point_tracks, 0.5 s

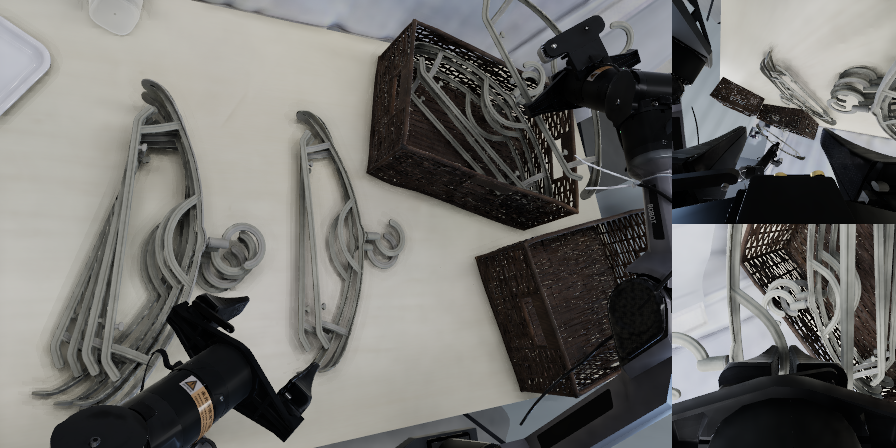R 353 -229 779, -1 -36 93, -88 45 16, 11. L -69 126 533, 42 -18 89, -74 -64 22, 100. Camera 684, 45 -27 -85
0: (597.9, 86.7, 0.667)
1: (568.5, 74.2, 0.777)
2: (550.0, 83.8, 0.782)
10: (196.9, 394.4, 0.426)
11: (233.5, 303.3, 0.546)
12: (312.0, 380.1, 0.519)

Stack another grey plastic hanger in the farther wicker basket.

0: (598.7, 86.0, 0.678)
1: (567.4, 73.0, 0.787)
2: (555.5, 79.3, 0.790)
10: (196.9, 394.6, 0.426)
11: (233.5, 303.5, 0.546)
12: (311.9, 380.3, 0.519)
